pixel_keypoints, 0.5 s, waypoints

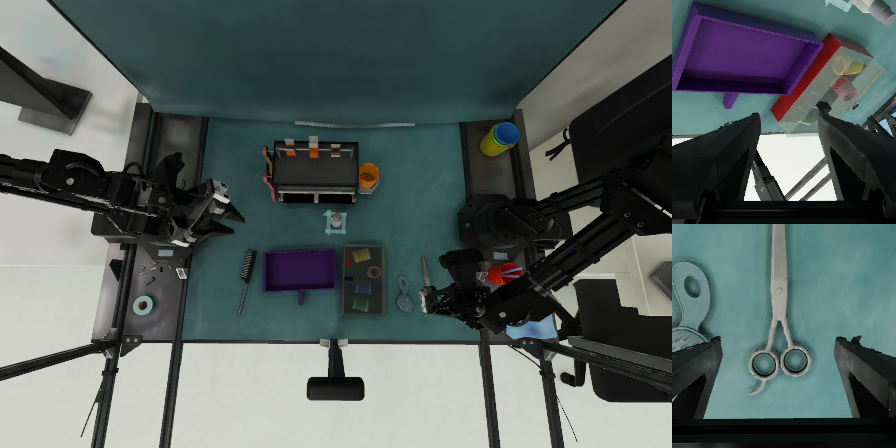R 271 174 683, -4 1 100, 99 -13 4, 66. L -224 2 571, 57 26 78, 72 -61 -32, 34. Camera 783, 1 -21 -98

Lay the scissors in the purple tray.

R613610617582595598602590597 L341476500406489498390513502
